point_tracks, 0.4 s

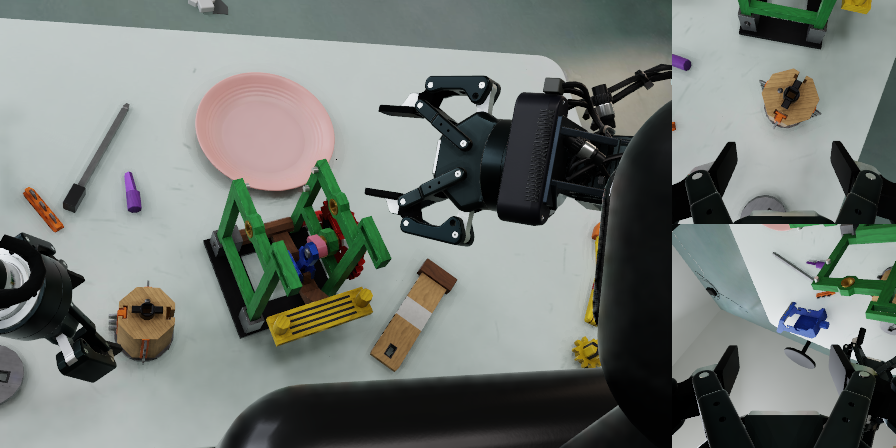R 41 -66 670, -81 -15 57, -18 98 2, 72. L -247 96 757, 16 27 95, 54 78 -32, 84. Camera 857, 27 -45 -85
0: (504.2, 166.0, 0.602)
1: (389.5, 101.5, 0.669)
2: (371.7, 201.4, 0.671)
10: (30.2, 297.0, 0.643)
11: (117.6, 360.3, 0.740)
12: (73.6, 277.1, 0.773)

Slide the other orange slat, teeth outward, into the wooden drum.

0: (503.9, 166.1, 0.602)
1: (389.3, 101.3, 0.669)
2: (371.4, 201.5, 0.671)
10: (82.3, 291.2, 0.657)
11: (151.3, 346.8, 0.763)
12: (89.6, 273.4, 0.782)
